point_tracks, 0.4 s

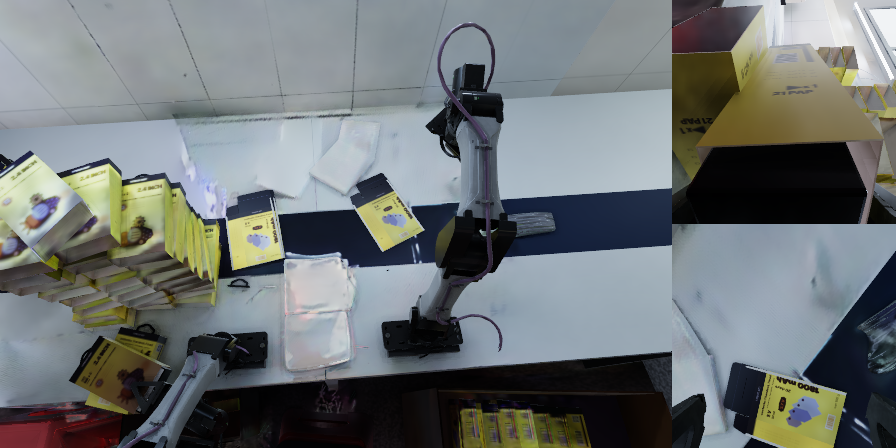R 287 -198 853, 21 2 98, 65 75 -16, 81. L -450 387 824, -92 -34 20, -1 -49 -87, 67. Camera 968, -1 -46 -89
0: (460.3, 128.7, 0.736)
1: (439.2, 128.3, 0.861)
2: (468.3, 157.7, 0.846)
10: (187.4, 410.6, 0.800)
11: (135.5, 386.4, 0.786)
12: (153.7, 389.4, 0.862)

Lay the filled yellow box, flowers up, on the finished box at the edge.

0: (460.3, 128.6, 0.736)
1: (439.1, 128.1, 0.861)
2: (468.3, 157.8, 0.846)
10: (192.0, 422.9, 0.785)
11: (138.5, 399.4, 0.771)
12: (157.8, 400.3, 0.849)
